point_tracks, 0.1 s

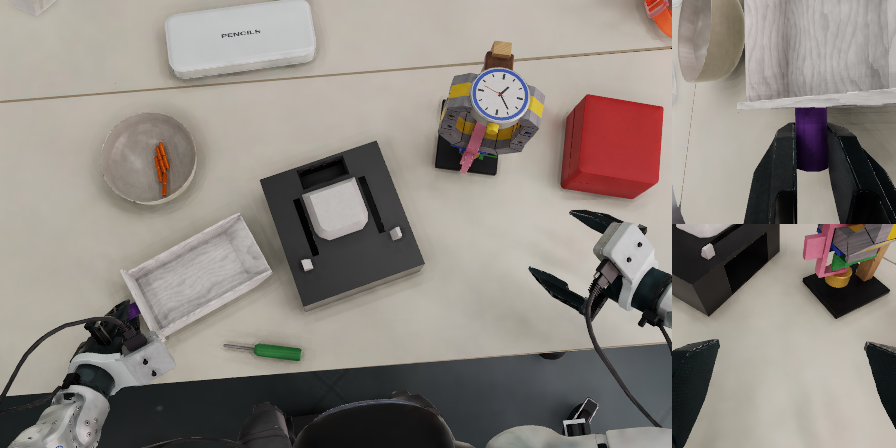R 261 24 845, -70 -43 57, 62 -76 20, 83. L -259 111 898, 15 -62 77, 36 76 54, 16. Camera 938, 0 -24 -97
0: (656.2, 293.6, 0.777)
1: (533.7, 278.1, 0.835)
2: (582.8, 211.4, 0.855)
10: (88.3, 389.1, 0.805)
11: (135.7, 322.6, 0.908)
12: (121.0, 302.6, 0.888)

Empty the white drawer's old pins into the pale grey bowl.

0: (656.3, 293.6, 0.777)
1: (533.7, 278.1, 0.835)
2: (582.7, 211.3, 0.855)
10: (88.2, 389.2, 0.805)
11: (132.4, 318.3, 0.903)
12: (124.1, 307.1, 0.892)
